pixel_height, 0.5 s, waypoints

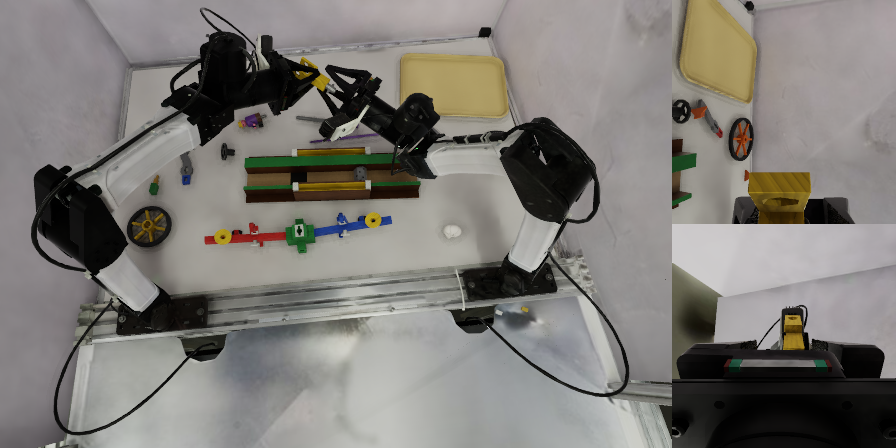R -25 574 515, -83 -28 48, -34 94 -3, 51. L -54 574 526, 82 30 49, 32 -95 5, 18. Camera 885, -1 93 36, 100 2 0

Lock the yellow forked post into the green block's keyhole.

R326082305498499498449 L312076312500500501482
